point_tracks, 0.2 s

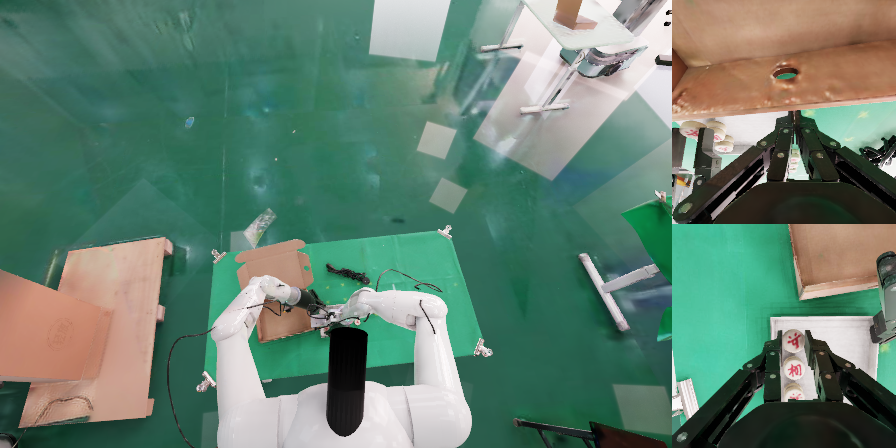R -40 451 1347, -33 48 81, -10 -87 48, 24. L -57 370 1413, 46 38 80, -9 -88 47, 2. Camera 1442, -2 -48 -88
0: (335.7, 322.6, 1.250)
1: (327.0, 334.3, 1.336)
2: (326.2, 323.7, 1.358)
10: (309.3, 301.1, 1.317)
11: (323.3, 303.7, 1.418)
12: (323.6, 308.5, 1.408)

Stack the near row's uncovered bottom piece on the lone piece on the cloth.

0: (337.6, 321.2, 1.244)
1: (328.8, 332.5, 1.332)
2: (328.0, 322.8, 1.351)
10: (309.2, 301.2, 1.317)
11: (323.2, 303.9, 1.417)
12: (323.5, 308.3, 1.408)
